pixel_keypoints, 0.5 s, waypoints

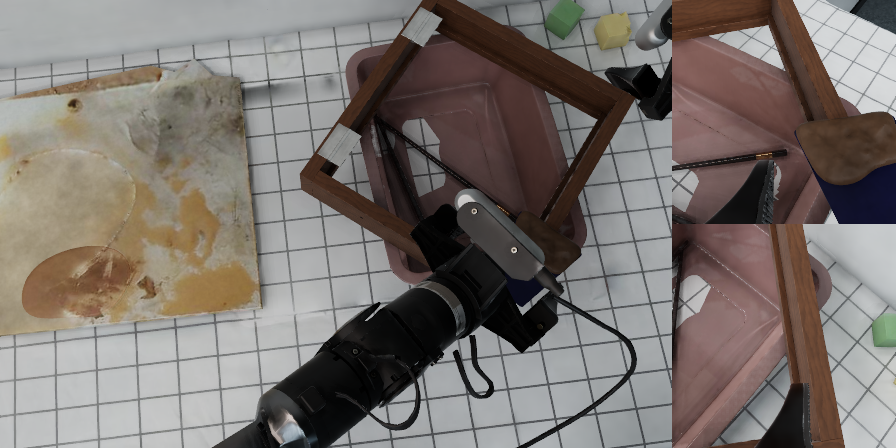R 311 -178 821, -42 -25 87, 64 -76 9, 67. L 170 30 769, 62 -31 71, 65 72 -25, 93. Camera 953, 0 -31 -95

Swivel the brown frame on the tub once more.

R882254500775290500828191500 L607625497717622498630489500
